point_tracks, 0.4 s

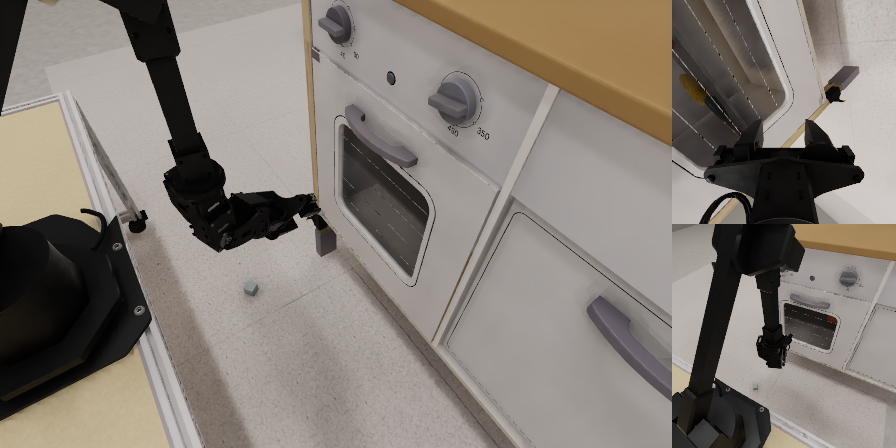R -50 -15 563, 49 -14 86, -73 48 49, 43. Camera 742, 0 -65 -76
0: (243.2, 225.3, 0.460)
1: (316.3, 202.4, 0.548)
2: (286.3, 224.1, 0.579)

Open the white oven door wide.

0: (250.5, 217.6, 0.418)
1: (333.5, 175.2, 0.487)
2: (311.0, 207.0, 0.526)
